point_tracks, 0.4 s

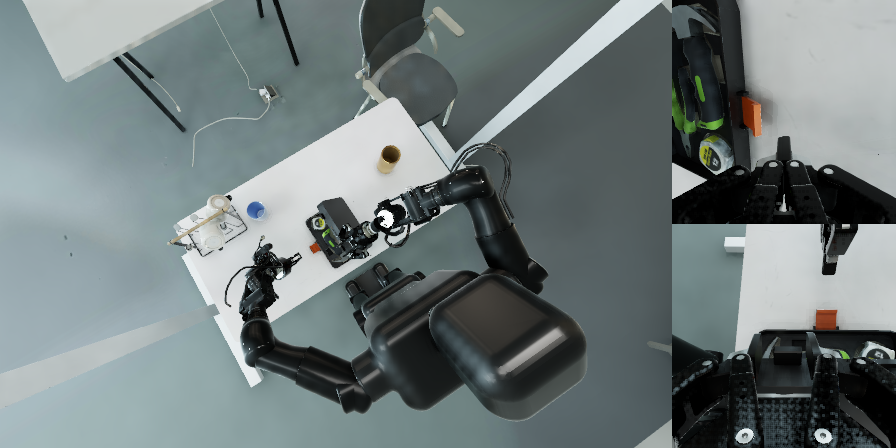R 25 97 981, -54 46 70, -54 -83 13, 40. L -154 141 1097, 38 -17 91, -73 54 41, 0. Camera 1180, -1 -15 -99
0: (362.2, 236.1, 0.897)
1: (347.1, 256.8, 0.977)
2: (338.3, 243.2, 0.985)
10: (282.9, 266.9, 0.988)
11: (297.5, 258.9, 1.101)
12: (300.7, 256.5, 1.093)

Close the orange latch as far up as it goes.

0: (371.8, 226.8, 0.885)
1: (352.6, 243.6, 0.969)
2: (349.6, 239.1, 0.971)
10: (282.9, 266.9, 0.988)
11: (297.5, 258.9, 1.101)
12: (300.7, 256.6, 1.093)
